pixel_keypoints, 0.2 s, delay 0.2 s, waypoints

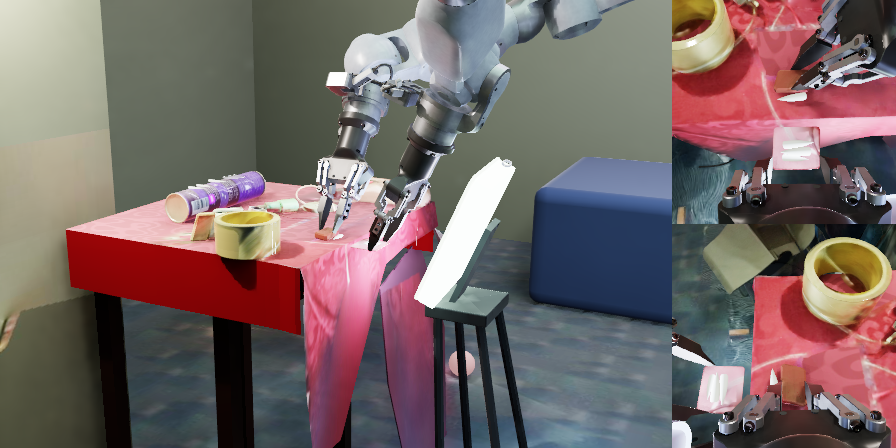R -12 6 1277, -27 94 -23, -86 -13 49, 24. L 67 26 1229, -37 81 44, 50 -22 84, 50. Camera 347, 0 -97 -26

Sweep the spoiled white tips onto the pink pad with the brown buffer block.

R520404495508510498492505492 L574427498550519494535533503
